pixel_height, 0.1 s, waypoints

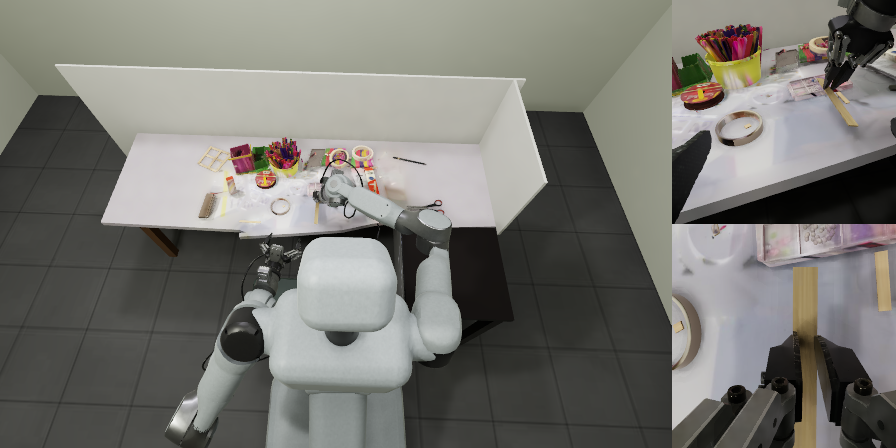R -67 1265 800, -27 90 34, 95 31 -5, 14. L -176 1161 588, 19 27 94, 98 2 -20, 100. Camera 1328, 1 88 48, 100 -1 0

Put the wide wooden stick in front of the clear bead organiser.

R315202037502490500486
